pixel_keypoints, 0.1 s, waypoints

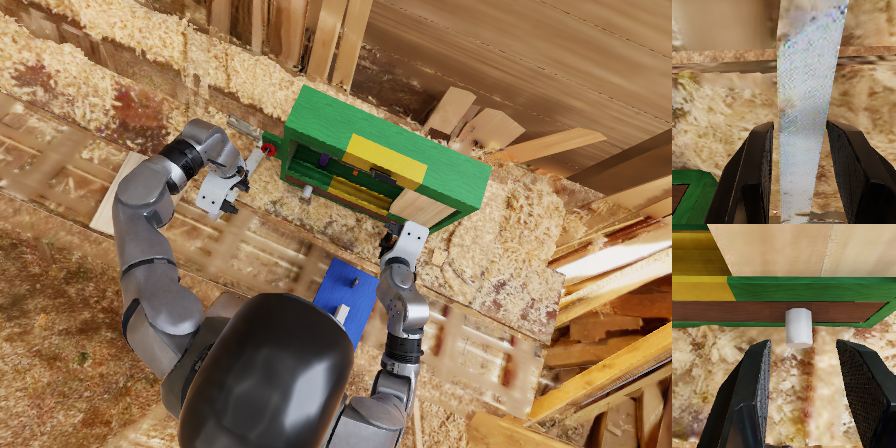R 131 27 842, 16 -50 85, 92 38 5, 35. L -215 -84 850, -7 19 98, -89 -46 2, 28. Camera 857, 16 -23 -96

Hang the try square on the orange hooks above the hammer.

R559571501549511500574528501 L387409474395435477403441478
